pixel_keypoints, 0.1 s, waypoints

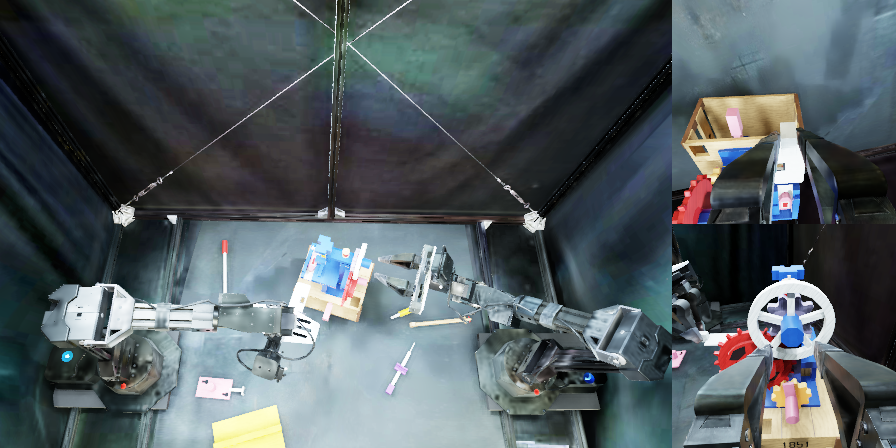R 100 97 1054, -96 -27 10, 28 -85 44, 31. L -102 218 1070, 2 23 97, -96 -27 9, 11. Camera 1231, 3 -45 -89

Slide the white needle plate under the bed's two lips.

R597588499542583498547548501 L450639493453640493463644493
